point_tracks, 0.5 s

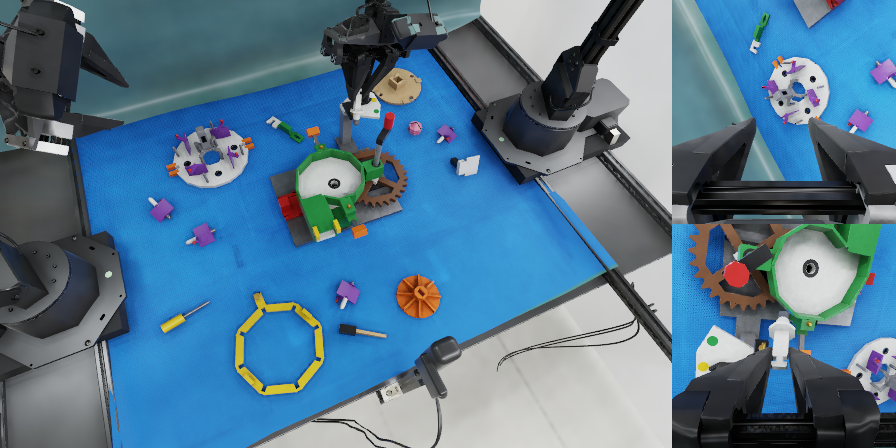R 38 -225 643, -16 72 67, -82 28 -50, 11. L -269 -149 462, 40 1 92, -17 98 6, 40. Camera 646, 2 -46 -89
0: (374.6, 14.6, 0.562)
1: (365.7, 90.8, 0.651)
2: (351.3, 92.9, 0.636)
10: (-3.8, 62.1, 0.352)
11: (113.0, 126.1, 0.464)
12: (119.5, 77.0, 0.460)

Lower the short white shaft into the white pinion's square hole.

0: (365.0, 30.0, 0.526)
1: (352.9, 100.4, 0.627)
2: (346.2, 105.5, 0.615)
10: (-3.9, 62.0, 0.352)
11: (113.0, 126.3, 0.464)
12: (119.6, 76.7, 0.460)
